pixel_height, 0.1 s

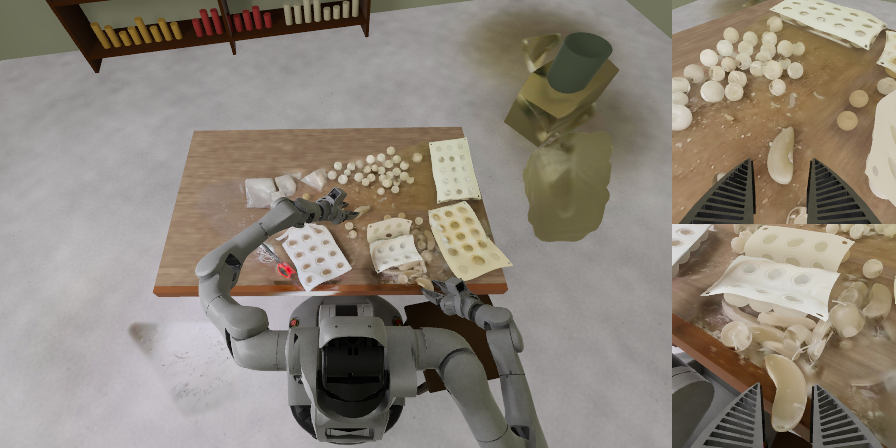R 328 1261 473, -39 70 60, 84 0 54, 46. L 39 1203 784, 52 71 48, 68 0 -73, 54. Camera 1288, -2 86 51, 100 2 0

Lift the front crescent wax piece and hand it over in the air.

R430287026500501500469 L351210085500500500502
